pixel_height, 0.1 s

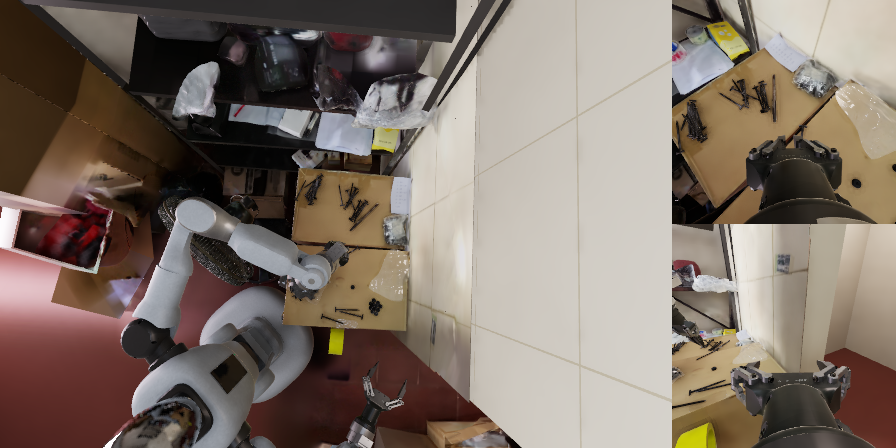R 184 1236 -327, 52 29 81, 84 0 -54, 102. L 37 1325 76, 34 89 30, 67 0 -75, 15. Camera 1415, 0 99 12, 100 0 0

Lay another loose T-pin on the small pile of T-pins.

L346250086500508500501
